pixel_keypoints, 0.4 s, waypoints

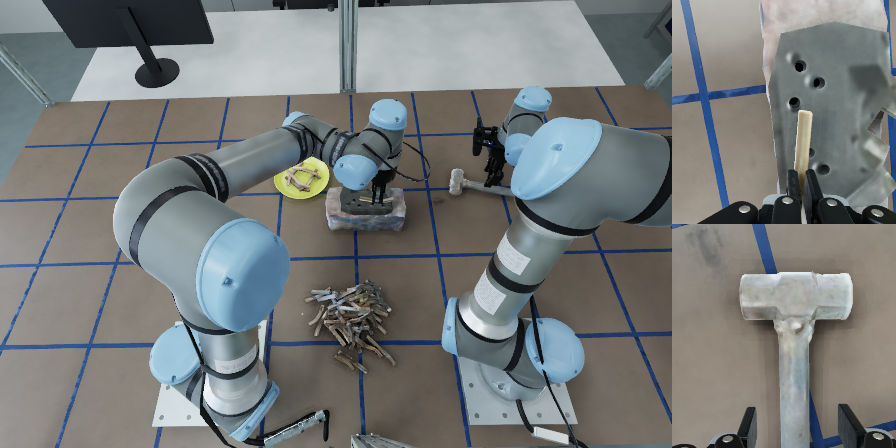R 473 -145 1111, 3 49 87, 23 -85 47, 57. L 114 -70 982, 3 50 87, 17 -86 48, 8. Camera 975, -3 -49 -87

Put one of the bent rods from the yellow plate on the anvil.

R665392500650447498651414502 L544430522541464517541473522
